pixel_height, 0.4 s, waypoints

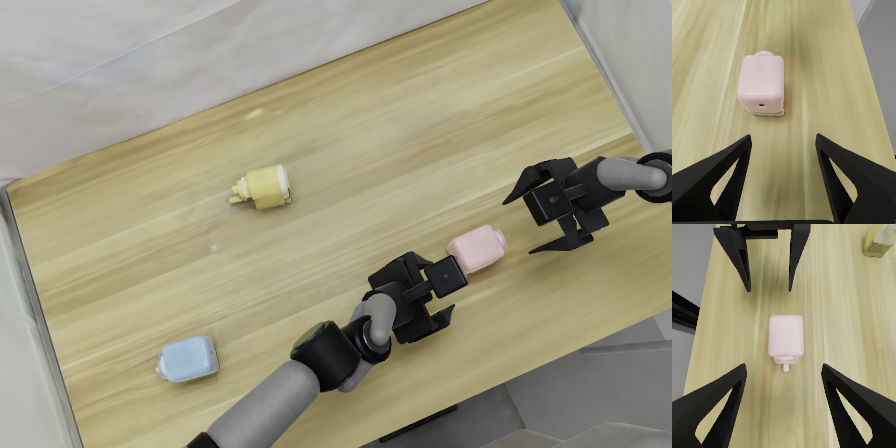R 258 811 197, -57 78 -26, -41 0 91, 73. L 144 870 119, 67 67 32, 43 0 -90, 64. Camera 945, 0 97 24, 100 0 0

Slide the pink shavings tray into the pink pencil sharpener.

R524224134500499500501 L437287075500500500501
